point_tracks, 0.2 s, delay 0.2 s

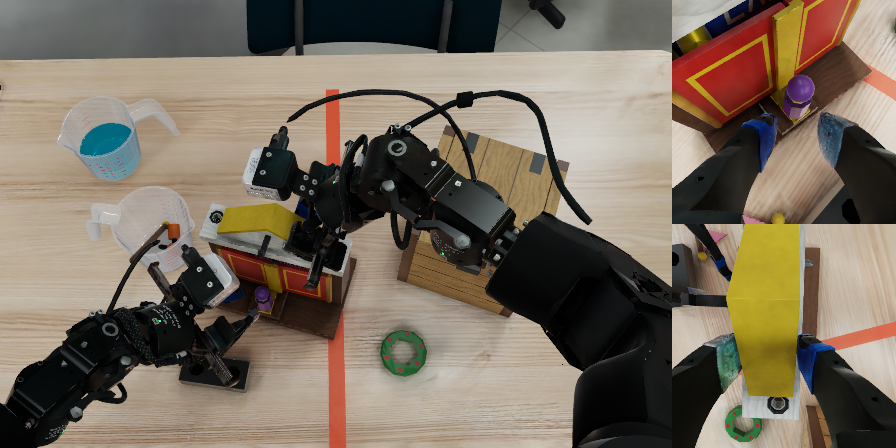R -44 11 777, -48 28 83, 24 -87 43, 32. L -106 95 837, 63 -15 76, 59 72 -35, 26. Camera 865, 0 -43 -90
0: (350.5, 199.8, 0.678)
1: (289.3, 254.8, 0.766)
2: (302.1, 213.1, 0.789)
10: (163.4, 331.4, 0.745)
11: (257.3, 319.8, 0.829)
12: (235.6, 289.7, 0.845)

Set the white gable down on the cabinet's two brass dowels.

0: (350.5, 203.0, 0.686)
1: (294.4, 244.8, 0.781)
2: (299.1, 228.9, 0.790)
10: (163.3, 331.3, 0.745)
11: (257.3, 319.6, 0.829)
12: (235.8, 289.8, 0.845)
